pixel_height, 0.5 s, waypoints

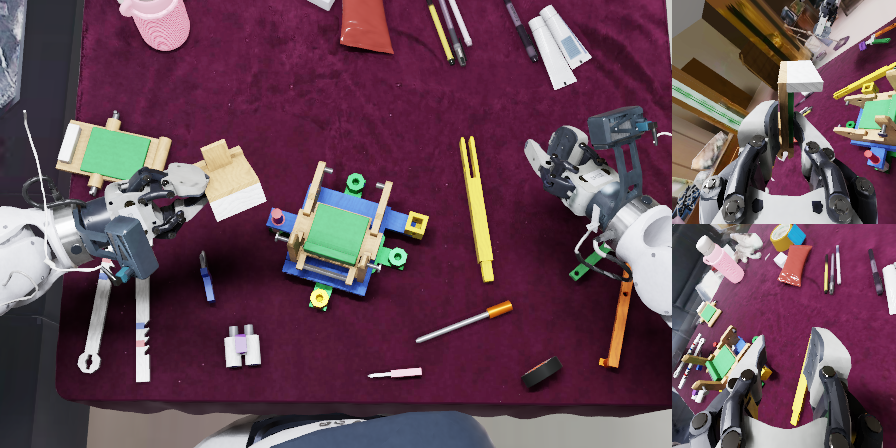R 263 1092 373, -54 37 75, 82 44 37, 38. L -153 1016 295, 94 -3 33, 25 72 -65, 12. Camera 1326, 0 97 24, 100 0 0

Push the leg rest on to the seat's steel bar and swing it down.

R447171256488502545489 L236180294483453443488
